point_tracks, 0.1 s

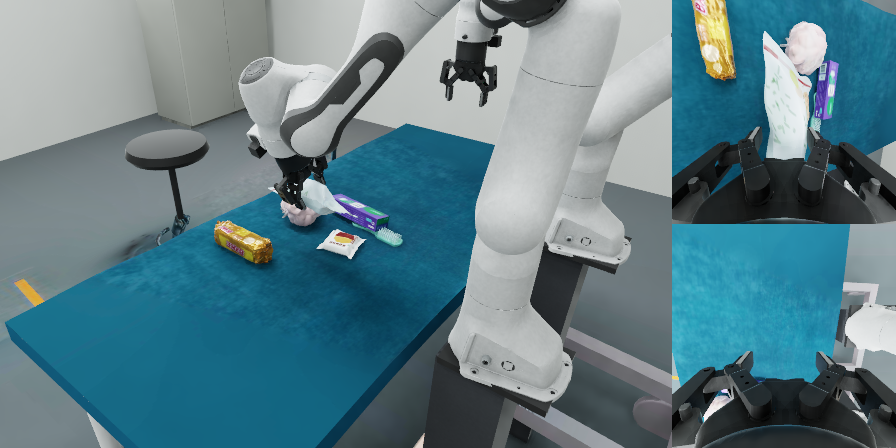R 342 -325 1313, 2 85 52, 79 30 -53, 85. L -56 -67 1108, 25 61 76, 61 -71 36, 60. Camera 712, 0 -85 -52
0: (470.9, 53.9, 1.251)
1: (447.4, 97.5, 1.341)
2: (484.4, 104.3, 1.285)
10: (293.7, 155.6, 1.017)
11: (321.8, 181.7, 1.122)
12: (299.3, 206.3, 1.093)

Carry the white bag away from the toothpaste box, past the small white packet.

10: (281.2, 162.5, 0.984)
11: (312.1, 186.8, 1.090)
12: (289.1, 213.1, 1.064)
